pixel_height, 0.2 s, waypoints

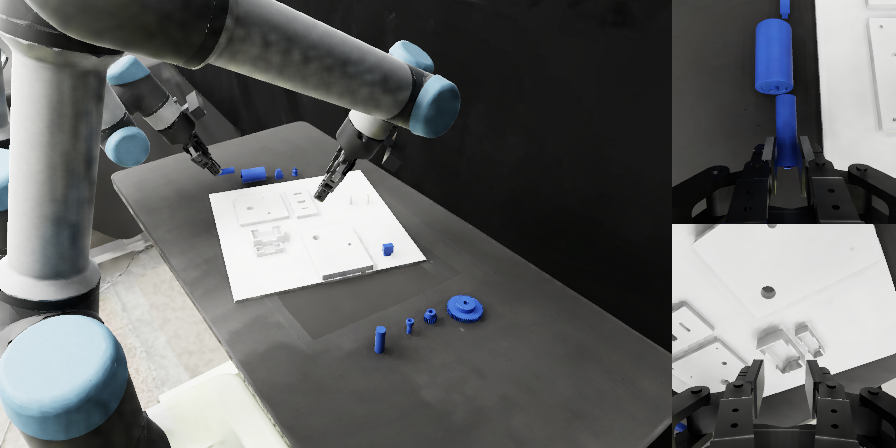R -21 505 838, -49 87 11, -23 0 -97, 28. L -293 597 1089, 48 86 17, 31 1 -95, 13. Camera 660, 0 57 82, 100 0 0

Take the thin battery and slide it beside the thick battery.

R325188155500500500501 L212167062500500500487
